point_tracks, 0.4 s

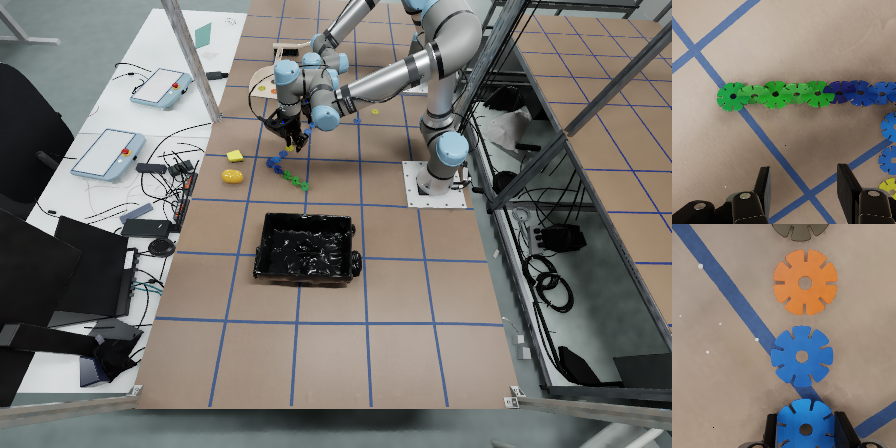R -112 -494 1396, -5 48 88, -81 -53 25, 38. L -165 -303 1116, -4 48 88, -81 -53 25, 44. Camera 1018, 5 -48 -88
0: (312.4, 102.3, 1.291)
1: (317.8, 125.8, 1.389)
2: (308.4, 120.5, 1.403)
10: (290.8, 122.4, 1.010)
11: (287.4, 142.9, 1.124)
12: (300.1, 150.5, 1.108)

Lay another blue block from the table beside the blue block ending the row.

0: (312.7, 104.0, 1.299)
1: (317.9, 127.1, 1.397)
2: (308.8, 122.0, 1.411)
10: (290.8, 122.4, 1.010)
11: (287.4, 142.9, 1.123)
12: (300.1, 150.4, 1.108)
